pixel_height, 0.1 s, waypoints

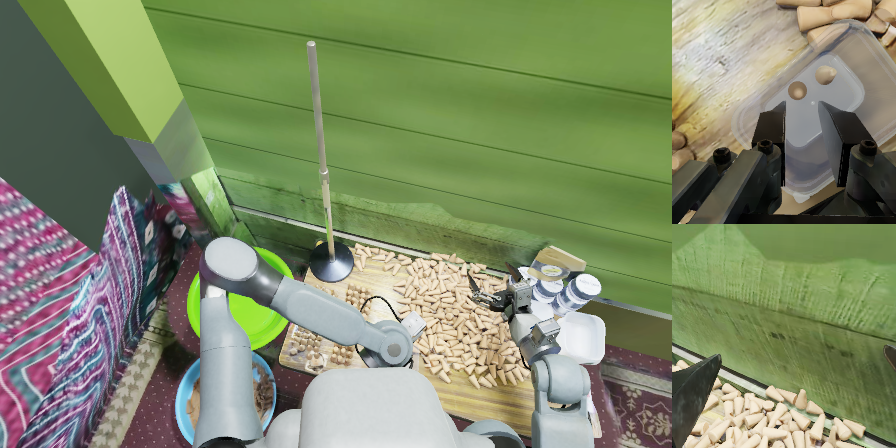R 361 934 406, -25 25 94, 96 -3 26, 101. L 143 1102 238, 17 97 16, 67 1 -75, 20. Camera 1176, -1 87 50, 100 2 0

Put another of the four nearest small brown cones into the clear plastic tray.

L387348113500500499501
